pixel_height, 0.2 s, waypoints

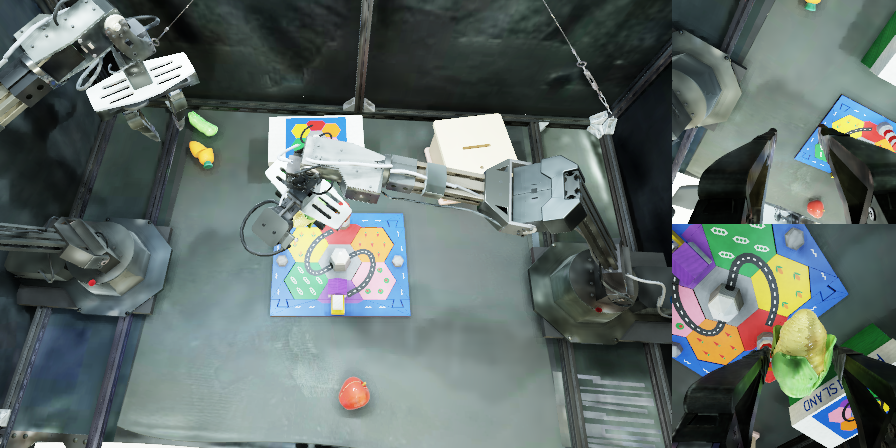R -43 735 357, -10 99 8, -78 -13 61, 47. L -271 609 444, 0 100 0, 86 0 51, 32. Camera 890, 1 91 41, 100 -1 0

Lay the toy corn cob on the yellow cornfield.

R305218132500502500497 L167130281500500500501
